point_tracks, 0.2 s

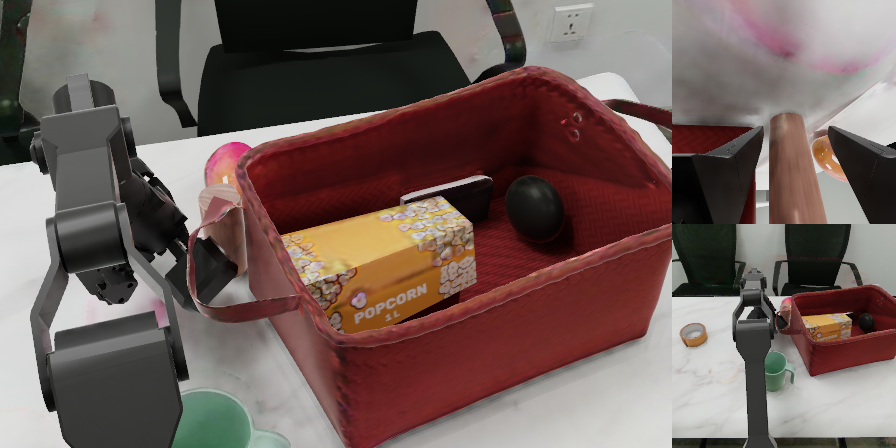R -145 29 937, 35 35 87, -62 -60 50, 59. Camera 720, 0 -71 -71
0: (133.8, 210.2, 0.833)
1: (218.1, 276.0, 0.918)
2: (176.9, 229.3, 0.957)

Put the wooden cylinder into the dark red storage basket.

0: (138.1, 207.9, 0.835)
1: (222.0, 274.3, 0.919)
2: (181.0, 227.3, 0.959)
